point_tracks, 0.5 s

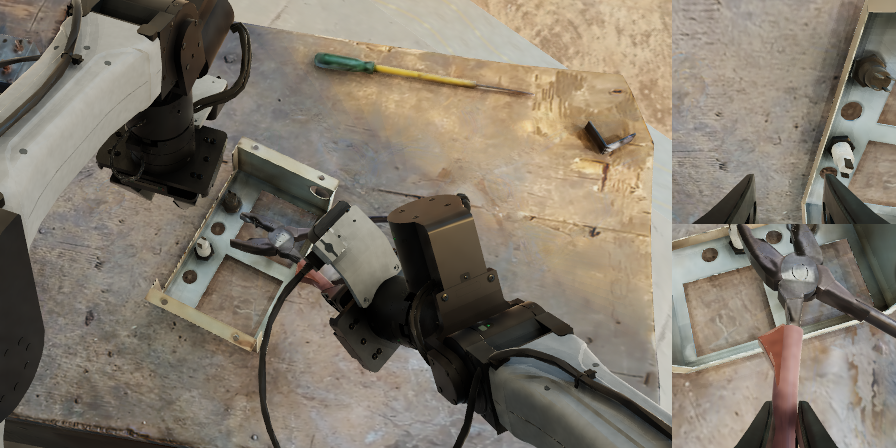R 1 67 736, -55 -7 83, 64 -67 37, 13. L -166 -31 756, -14 43 89, 96 27 2, 33. Camera 759, 5 -46 -89
0: (416.4, 314.1, 0.636)
1: (326.3, 305.0, 0.730)
2: (348.0, 281.2, 0.742)
10: (160.2, 126.8, 0.649)
11: (194.4, 199.8, 0.756)
12: (142.6, 185.3, 0.755)

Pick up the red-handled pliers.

0: (405.7, 326.4, 0.656)
1: (320.4, 311.6, 0.750)
2: (333.1, 297.0, 0.758)
10: (159.8, 126.7, 0.649)
11: (194.5, 200.0, 0.756)
12: (141.8, 185.0, 0.755)
